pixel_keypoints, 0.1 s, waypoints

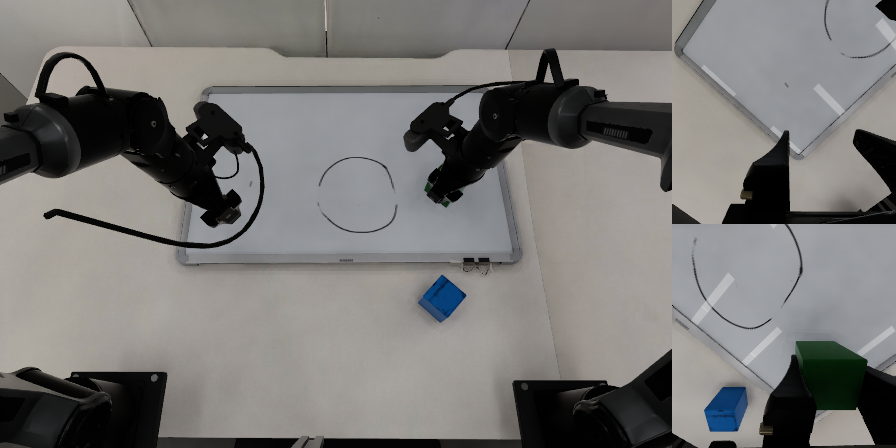R 182 -63 667, -9 33 94, 70 -65 30, 48. L -179 -40 599, 13 28 95, 71 65 -28, 80. Camera 645, 0 -40 -92

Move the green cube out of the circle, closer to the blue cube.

R631405553599461554608448534 L339407500402493499358427501
